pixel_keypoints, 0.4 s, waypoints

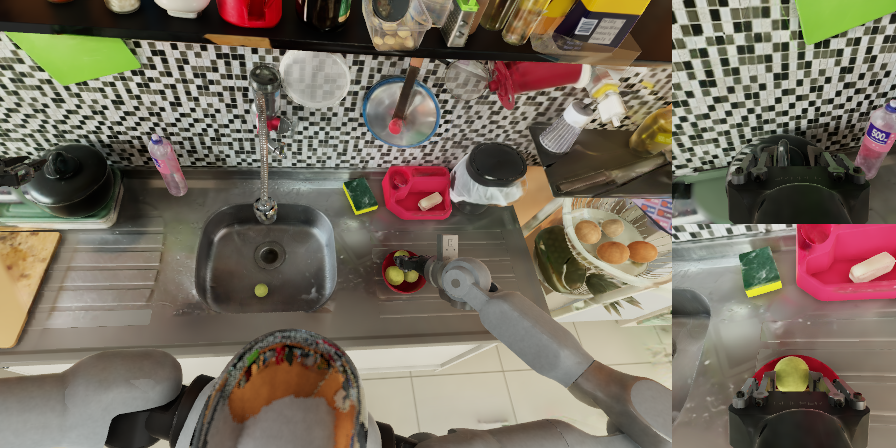R 185 96 1072, -28 -7 96, 96 2 28, 38. L -680 -145 858, 5 -47 88, 99 16 3, 40. Camera 1113, 11 -49 -87

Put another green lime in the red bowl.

R586563502562552507569552496 L155433500212407500188401500
